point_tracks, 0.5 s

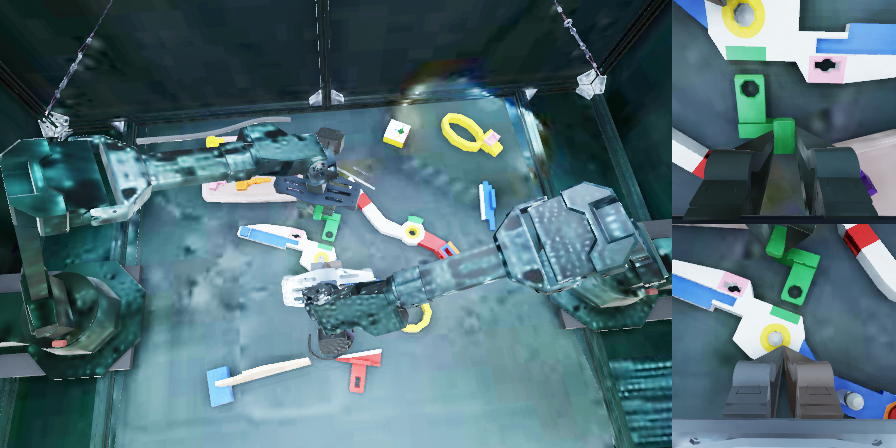R -18 80 797, -5 -19 98, 100 -10 3, 0. L -32 -26 832, 3 36 93, -97 -23 12, 15. Camera 795, -1 -37 -93
0: (328.4, 289.2, 0.679)
1: (321.1, 267.9, 0.796)
2: (331.8, 266.9, 0.797)
10: (314.9, 182.6, 0.720)
11: (310.7, 208.2, 0.834)
12: (328.3, 212.4, 0.830)

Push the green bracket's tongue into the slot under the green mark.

0: (329.5, 291.7, 0.686)
1: (322.8, 270.7, 0.804)
2: (333.4, 269.5, 0.804)
10: (314.5, 190.8, 0.715)
11: (313.3, 217.0, 0.828)
12: (323.3, 219.6, 0.826)
